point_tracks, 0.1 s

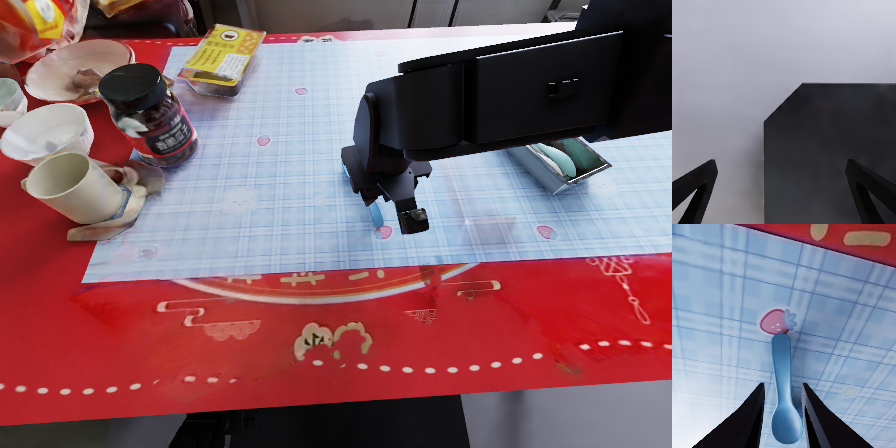R 61 -41 456, -2 44 90, -96 23 -14, 28. L -242 408 696, 0 16 99, 100 -1 0, 99. Base. Camera 422, -1 -50 -86
0: (390.7, 143.1, 0.348)
1: (391.0, 193.7, 0.459)
2: (361.3, 200.5, 0.452)
10: (210.9, 425.0, 0.577)
11: (257.9, 398.9, 0.696)
12: (206.8, 399.5, 0.696)
base: (0.000, 0.000, 0.000)

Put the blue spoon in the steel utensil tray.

0: (388.5, 143.4, 0.349)
1: (389.3, 193.4, 0.460)
2: (359.8, 200.3, 0.454)
10: (210.9, 425.1, 0.577)
11: (257.9, 398.9, 0.696)
12: (206.8, 399.5, 0.696)
base: (0.000, 0.000, 0.001)
